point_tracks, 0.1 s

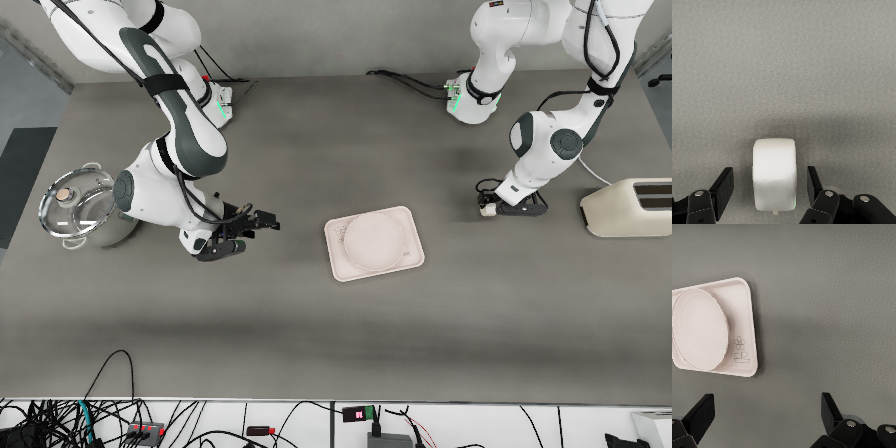R -191 19 775, 49 22 85, -86 26 43, 88. L 526 -62 950, 5 34 94, -100 -3 7, 65. Camera 937, -5 -34 -94
0: (231.7, 221.1, 0.673)
1: (282.1, 226.0, 0.751)
2: (252.2, 235.7, 0.798)
10: (511.0, 189.5, 0.837)
11: (479.1, 205.3, 0.952)
12: (505.1, 206.0, 0.947)

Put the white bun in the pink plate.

0: (231.6, 221.1, 0.673)
1: (282.1, 226.0, 0.751)
2: (252.1, 235.8, 0.798)
10: (508.1, 191.4, 0.846)
11: (476.9, 206.7, 0.961)
12: (502.4, 207.6, 0.956)
